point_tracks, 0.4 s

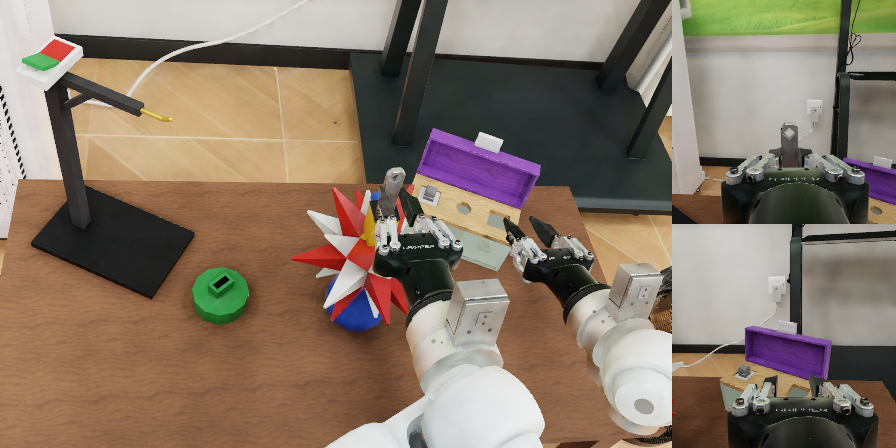R 252 -3 976, -25 -56 79, 96 -4 27, 37. L 62 -36 799, -21 -69 70, 97 -5 23, 20. Camera 1130, 16 -60 -79
0: (565.1, 276.1, 0.881)
1: (502.2, 222.3, 0.968)
2: (539.4, 220.6, 0.984)
10: (422.5, 270.3, 0.715)
11: (408.3, 190.7, 0.804)
12: (374.0, 192.3, 0.794)

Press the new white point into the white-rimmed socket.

0: (530.5, 271.4, 0.903)
1: (461.8, 221.7, 0.980)
2: (496.2, 213.9, 0.999)
10: (421.7, 272.6, 0.718)
11: (399.0, 194.4, 0.805)
12: (381.9, 195.1, 0.800)
